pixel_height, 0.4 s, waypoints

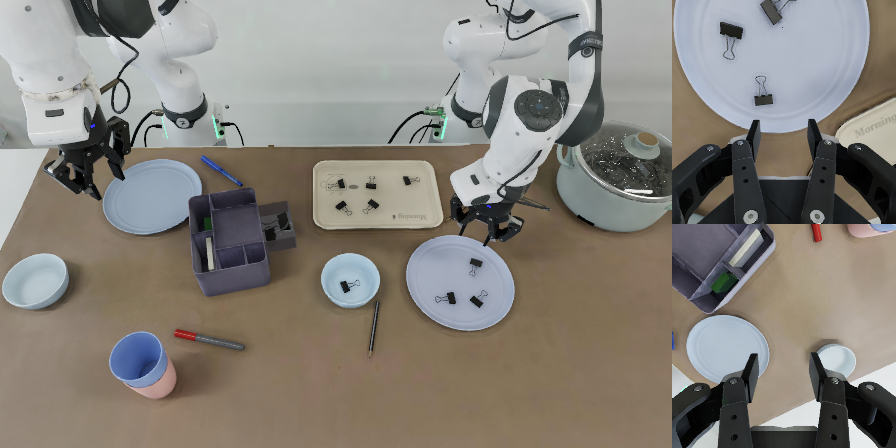R -367 594 502, -6 100 -1, -51 -4 -86, 48. L 301 786 538, 0 100 3, -86 -1 50, 48. Camera 886, 2 81 58, 100 -2 0

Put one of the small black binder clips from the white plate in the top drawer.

R106184292500499500501 L489233093497489500501
